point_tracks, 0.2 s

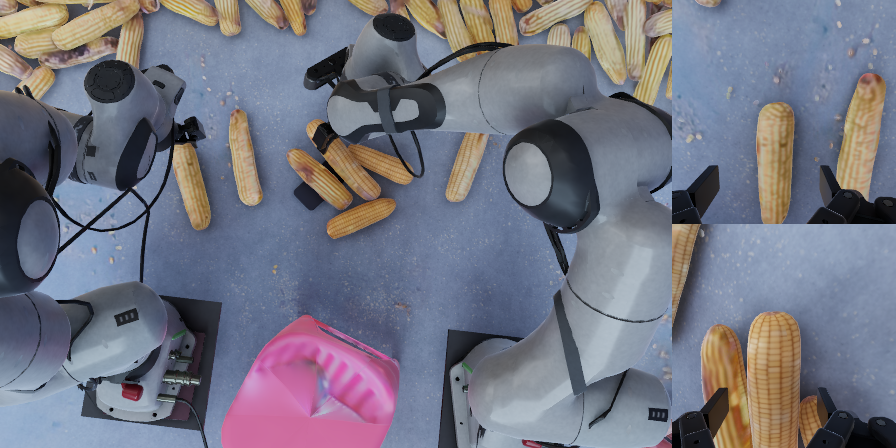R -1 -173 1281, -26 39 88, 72 -53 45, 76. L -315 -143 1200, -1 15 99, 95 -30 5, 83. Camera 1304, 0 -15 -99
0: (351.9, 107.9, 1.175)
1: (318.4, 151.3, 1.260)
2: (351.8, 129.5, 1.303)
10: (155.5, 131.3, 1.081)
11: (198.7, 142.0, 1.203)
12: (147.1, 157.6, 1.197)

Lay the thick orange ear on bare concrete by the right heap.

0: (348.1, 110.6, 1.193)
1: (314.6, 152.9, 1.277)
2: (348.0, 131.7, 1.321)
10: (155.4, 131.3, 1.081)
11: (198.7, 142.0, 1.203)
12: (146.8, 157.7, 1.197)
